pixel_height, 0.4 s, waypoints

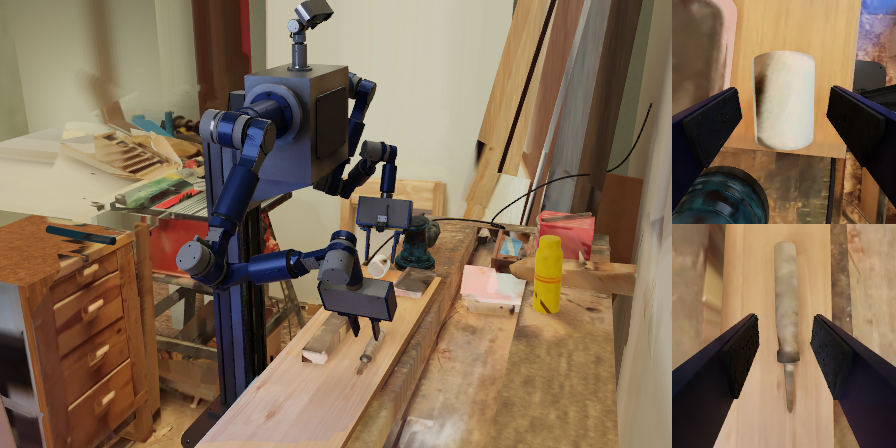R 69 745 1338, 18 88 43, 93 -1 -37, 40. L 126 755 1787, -12 91 -40, -96 -1 26, 68. Base. Camera 884, 0 34 94, 100 0 0

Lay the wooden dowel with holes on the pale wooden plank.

R367331139500500500501 L394244171502475501498 B500500500
